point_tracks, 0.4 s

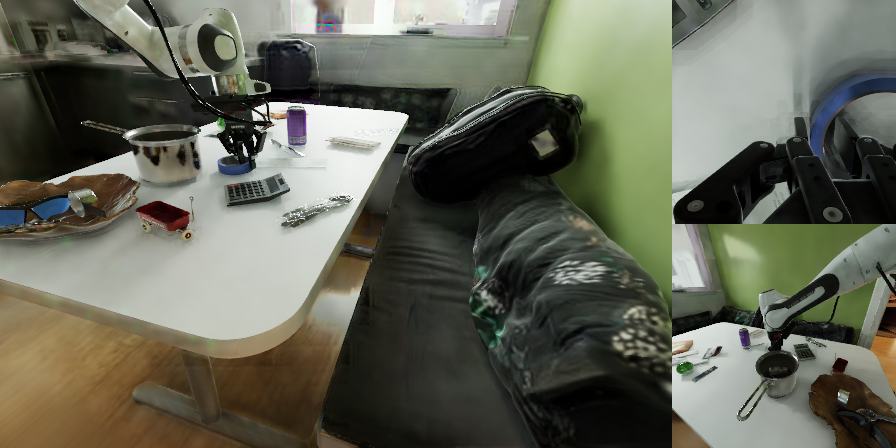R -238 -160 873, 9 90 43, -96 -5 29, 27. Camera 324, 3 -87 -50
0: (238.2, 118.2, 0.821)
1: (255.5, 164.5, 0.866)
2: (240.2, 164.6, 0.879)

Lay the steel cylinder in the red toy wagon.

0: (230.3, 86.9, 0.784)
1: (255.6, 135.2, 0.831)
2: (233.3, 137.8, 0.847)
